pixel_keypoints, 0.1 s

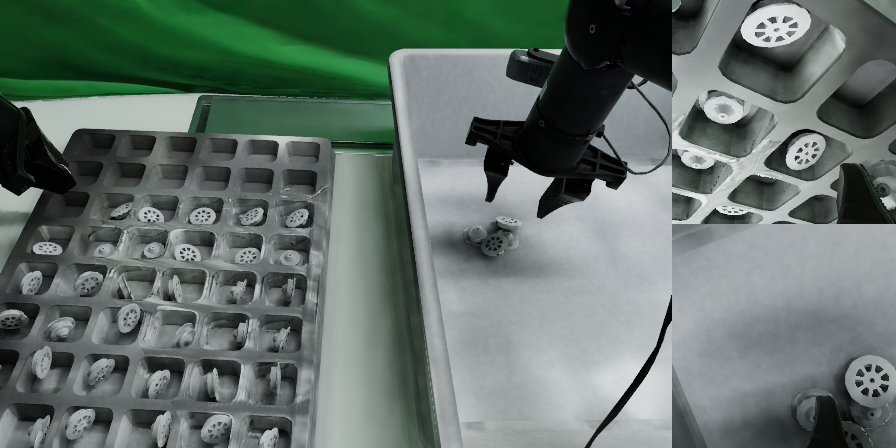R 188 -29 620, -9 54 84, 95 31 -10, 47. L -291 -52 628, 35 42 84, -51 -67 54, 23. Camera 509, 1 -66 -75

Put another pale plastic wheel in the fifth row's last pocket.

R727345512649449511717480508 L129322499216412492222433508
